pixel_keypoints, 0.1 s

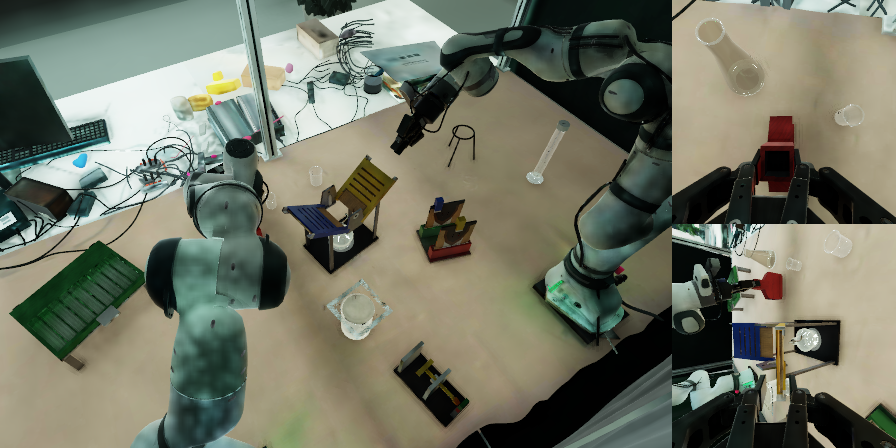R 182 -224 1246, -63 76 15, 44 20 87, 29. L -288 -40 1309, -16 41 90, 77 -52 37, 37. Camera 1154, 0 -60 -80

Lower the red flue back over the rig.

R587339500557382497563393503 L405426443409455442403460453
